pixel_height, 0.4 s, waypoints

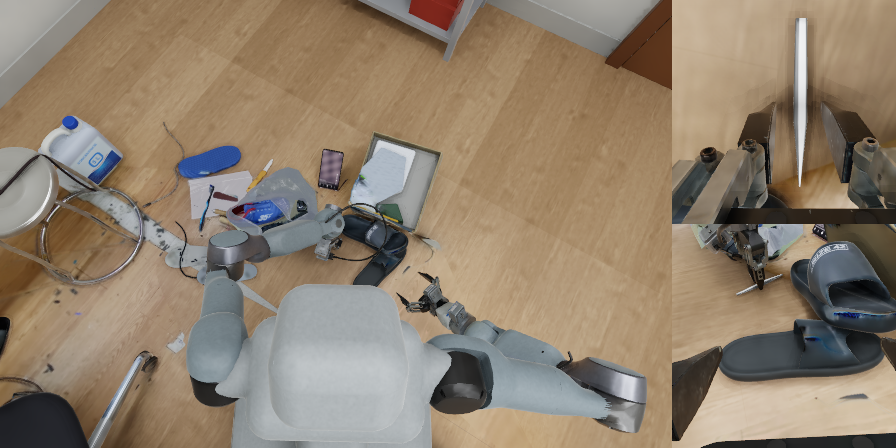R 244 1299 214, -58 53 62, 73 0 68, 100. L -14 1481 379, 1 100 -1, -95 1 32, 29. Camera 1496, 1 95 30, 100 -1 0

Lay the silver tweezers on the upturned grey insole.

R407283197500500500501 L330248011501499501471
